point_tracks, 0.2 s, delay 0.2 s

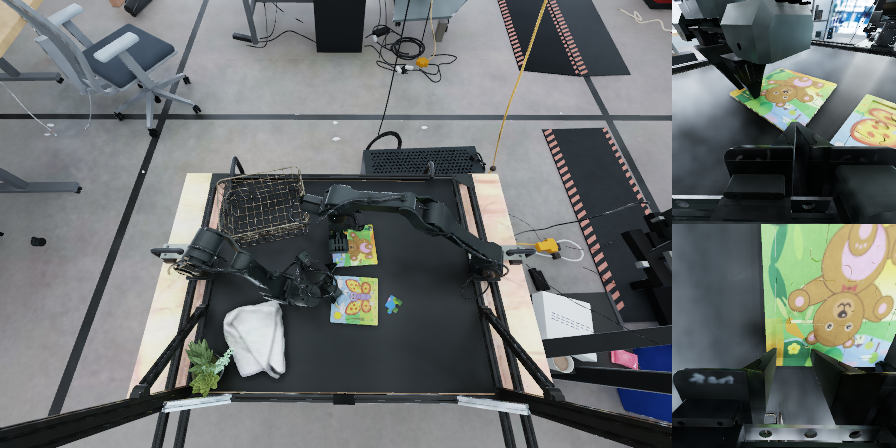R 3 35 965, 0 42 91, 6 91 -42, 39. L -7 140 923, 68 -40 61, 67 67 -31, 0. Camera 910, 0 -42 -91
0: (336.8, 218.9, 0.856)
1: (336.2, 226.2, 0.978)
2: (337.3, 241.8, 0.953)
10: (307.0, 285.1, 0.850)
11: (335.8, 267.9, 0.920)
12: (331.8, 263.6, 0.926)

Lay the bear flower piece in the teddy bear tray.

0: (337.0, 218.9, 0.856)
1: (336.4, 226.3, 0.977)
2: (337.4, 241.6, 0.953)
10: (307.0, 285.0, 0.849)
11: (335.8, 267.9, 0.919)
12: (331.8, 263.6, 0.926)
